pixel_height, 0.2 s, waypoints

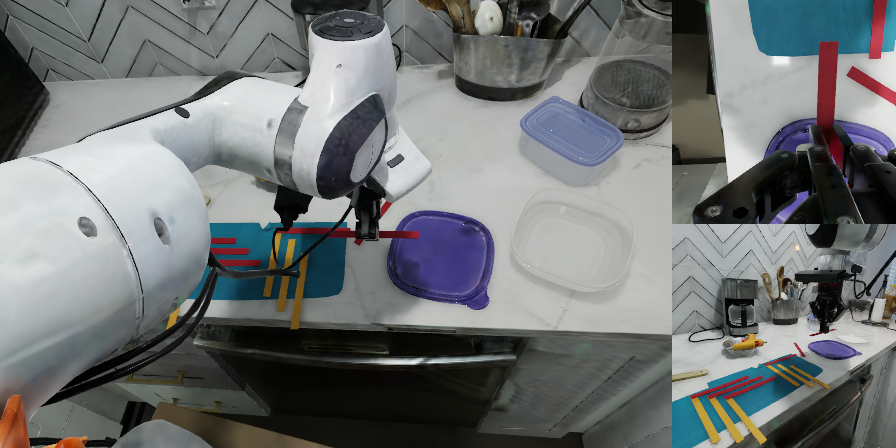R -20 591 402, 0 100 0, 10 0 100, 11. Camera 702, -10 81 57, 99 12 0

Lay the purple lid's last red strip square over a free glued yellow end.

R344228083500500500489
